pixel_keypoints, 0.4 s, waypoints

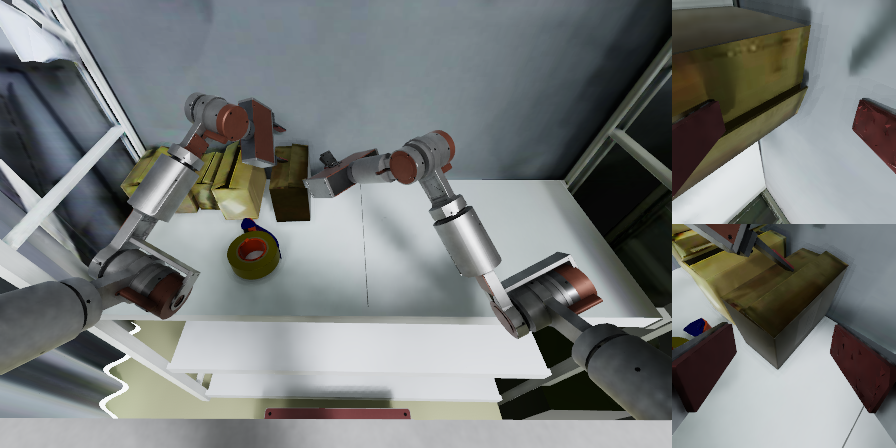R -45 -120 737, -55 -7 83, 74 -51 45, 63. L -159 -230 851, 36 -2 93, -6 -100 1, 84. Base. Head 0 48. Camera 660, 0 -67 -75

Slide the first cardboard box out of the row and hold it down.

R510425500471440502493420498 L426366499449355499451412499 B500500500
